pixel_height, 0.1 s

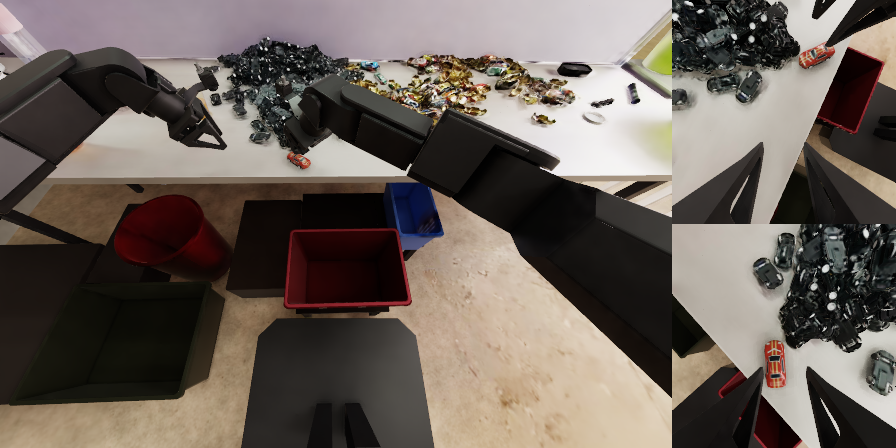R -76 370 433, -37 87 32, 66 1 75, 49. L -263 339 411, 44 87 22, 45 0 -89, 45. Base. Camera 424, 2 87 49, 100 -2 0

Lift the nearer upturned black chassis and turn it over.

R312140059499510500506 L219139085500500500501 B500500500
